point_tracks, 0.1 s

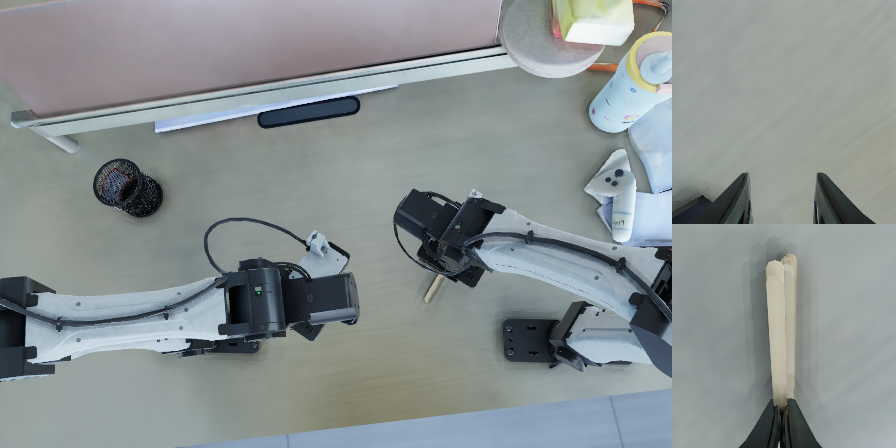R 194 68 825, 10 24 97, 84 50 -21, 5. L -43 121 757, 17 10 98, 84 51 -20, 32. Camera 860, -10 -24 -97
0: (458.0, 250.1, 0.709)
1: (441.3, 259.4, 0.827)
2: (453.9, 266.8, 0.822)
10: (288.4, 304.5, 0.639)
11: (322.7, 308.8, 0.751)
12: (295.5, 290.9, 0.762)

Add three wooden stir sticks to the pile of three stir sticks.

0: (459.5, 251.5, 0.711)
1: (444.6, 262.0, 0.829)
2: (454.8, 268.1, 0.824)
10: (288.4, 304.5, 0.639)
11: (322.8, 308.9, 0.751)
12: (295.3, 290.8, 0.762)
